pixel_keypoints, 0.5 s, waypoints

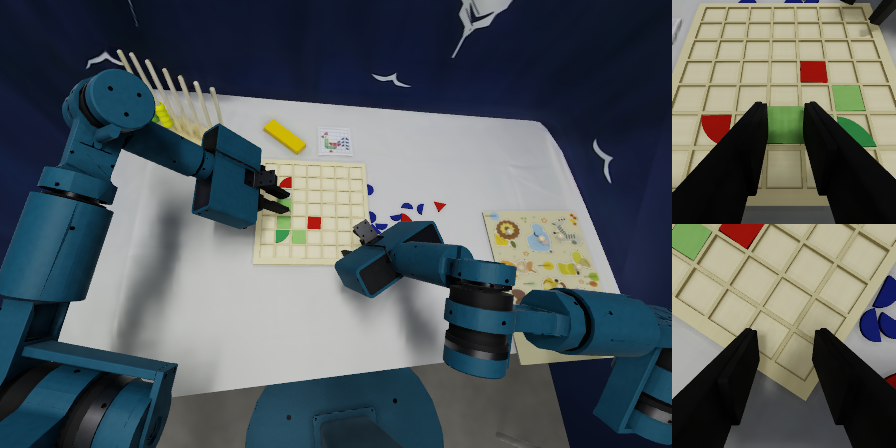R 38 48 591, -35 1 94, 82 -48 31, 35. L -102 -41 596, 58 28 76, 3 93 -36, 23. Camera 583, 12 -37 -92

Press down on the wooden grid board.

R553548509510549509531529506 L390429500445481502445453498
